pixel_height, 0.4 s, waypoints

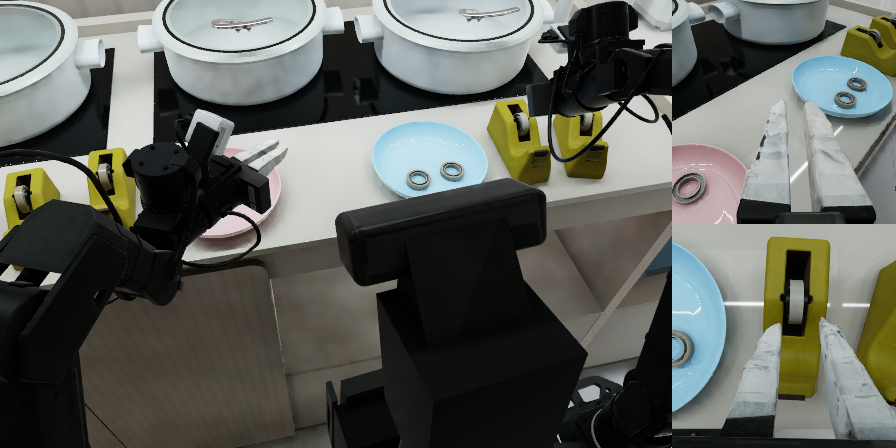R 324 535 692, -13 72 68, 98 1 19, 26. L -80 484 535, 59 7 81, 81 -3 -59, 10. Camera 658, 0 77 64, 100 0 0

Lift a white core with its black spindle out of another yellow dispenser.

R535113105499500500501 L298150173508509499499
